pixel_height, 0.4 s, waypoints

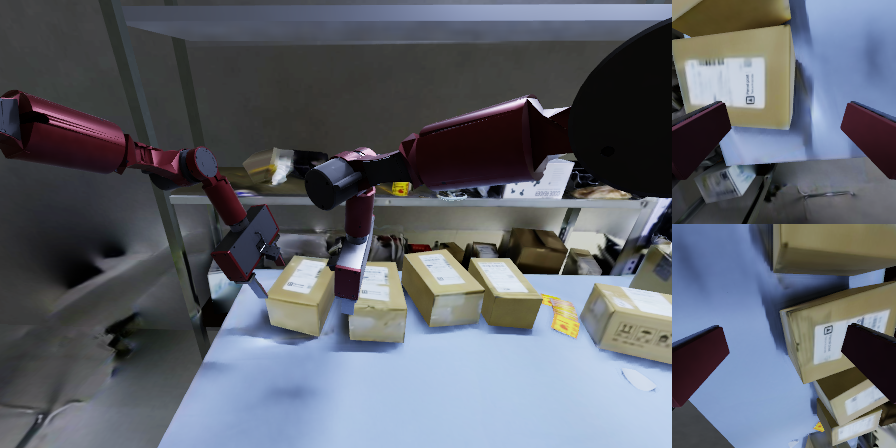R 36 397 493, -1 98 21, 24 -20 95, 92. L -148 400 545, 30 94 13, -25 21 -94, 91. Base. Head 0 26. Camera 572, 0 44 90, 100 0 0

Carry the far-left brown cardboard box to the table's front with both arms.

R353290175500500500499 L271277171501500500501 B518508500
